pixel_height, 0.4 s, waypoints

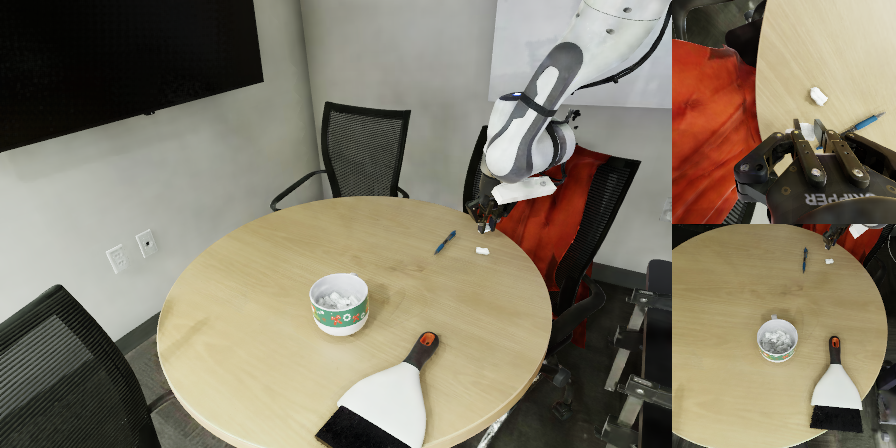R 344 529 870, -3 99 14, -97 0 -24, 25. Camera 587, -5 48 87, 100 10 0

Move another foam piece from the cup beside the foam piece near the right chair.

R487233036500499500475
